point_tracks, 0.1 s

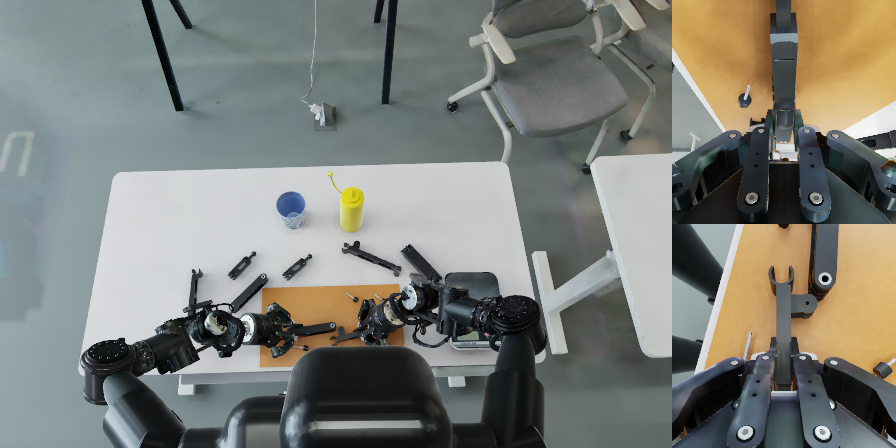R 60 282 1237, -47 47 75, -24 -88 40, 12. L -97 274 1229, 67 19 71, -17 -90 40, 20. Camera 1272, -1 -41 -91
0: (384.9, 318.5, 1.148)
1: (360.8, 339.5, 1.231)
2: (357.6, 327.5, 1.244)
10: (261.3, 329.4, 1.144)
11: (297.0, 323.3, 1.237)
12: (299.2, 338.7, 1.221)

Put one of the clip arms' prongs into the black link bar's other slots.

0: (384.2, 317.8, 1.147)
1: (359.5, 336.6, 1.233)
2: (357.4, 329.0, 1.240)
10: (260.9, 330.2, 1.145)
11: (296.7, 326.7, 1.236)
12: (298.2, 337.2, 1.225)
